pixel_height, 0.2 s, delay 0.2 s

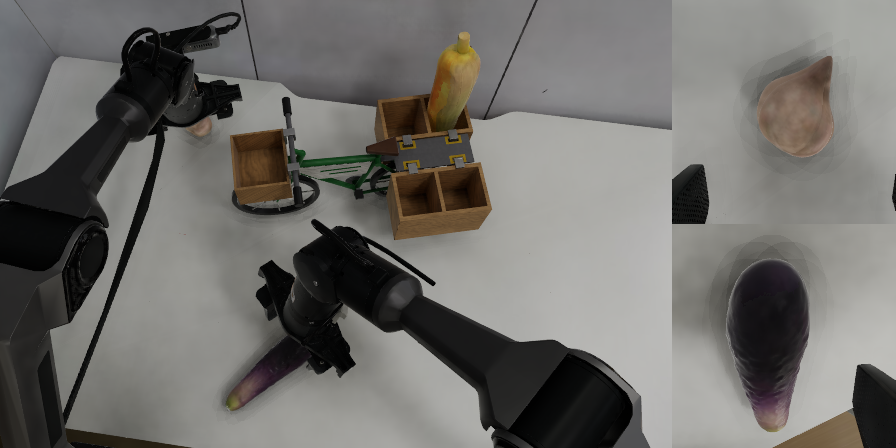R -53 782 144, -23 96 -16, 63 2 -78, 79. L -220 778 477, -8 94 32, 97 0 25, 79. Camera 865, 0 93 36, 100 0 0

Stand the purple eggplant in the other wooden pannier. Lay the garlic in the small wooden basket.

R295348050498501500501 L195120056501500501501
